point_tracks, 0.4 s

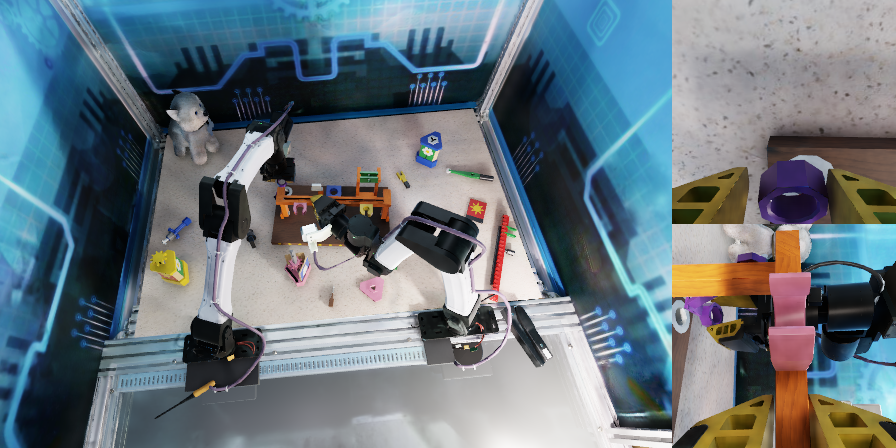R -56 -60 977, -68 -64 36, -2 -47 -88, 14. L -170 -138 1125, 0 35 94, 100 4 -1, 37. Camera 982, -2 -47 -89
0: (345.8, 230.6, 0.934)
1: (315.7, 204.8, 0.992)
2: (314.8, 198.2, 0.962)
10: (275.2, 159.6, 1.013)
11: (290.3, 179.8, 1.125)
12: (272.0, 179.2, 1.126)

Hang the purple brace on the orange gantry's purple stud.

0: (345.8, 230.6, 0.934)
1: (315.5, 203.5, 0.986)
2: (315.0, 199.6, 0.968)
10: (274.2, 159.2, 1.011)
11: (288.1, 179.5, 1.124)
12: (272.1, 179.0, 1.124)
